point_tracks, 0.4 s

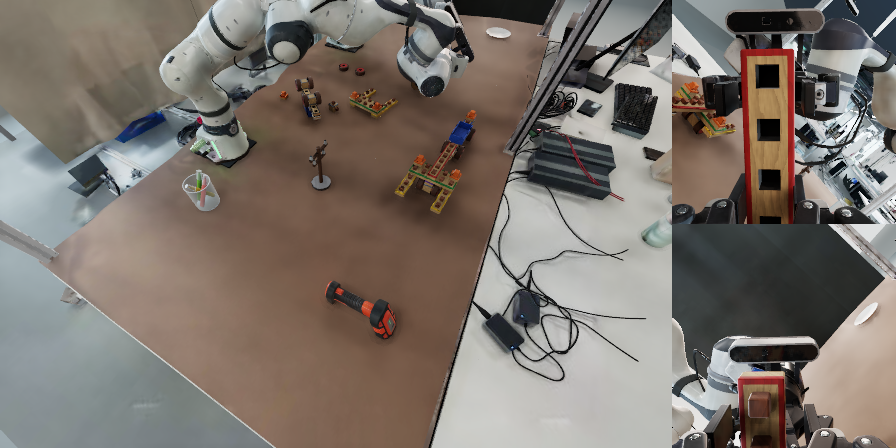R 404 -683 1030, 33 -77 55, 64 61 47, 54. L 362 -684 1080, -36 78 -51, -64 -61 -47, 32. Camera 765, -2 -56 -83
0: (441.1, 53.7, 0.964)
1: (440.4, 30.3, 1.012)
2: (449.5, 48.8, 1.047)
10: (434.6, 34.6, 1.142)
11: (425.9, 41.7, 1.068)
12: (432.4, 53.9, 1.093)

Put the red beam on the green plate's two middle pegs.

0: (440.7, 53.0, 0.962)
1: (440.0, 29.5, 1.011)
2: (449.1, 48.0, 1.046)
10: (434.6, 34.5, 1.142)
11: (427.9, 45.4, 1.075)
12: (430.4, 50.1, 1.085)
